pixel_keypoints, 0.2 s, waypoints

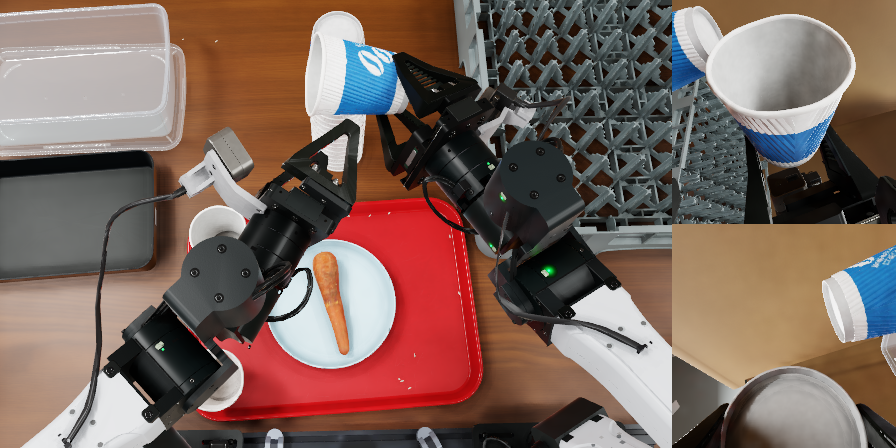R 58 -138 624, -57 -77 28, -26 49 83, 58. L -5 -71 595, 48 -82 31, 31 -17 -94, 91. Camera 910, 0 -31 -95

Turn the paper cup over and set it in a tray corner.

R636431499574256501550329496 L427548488507355479474408490
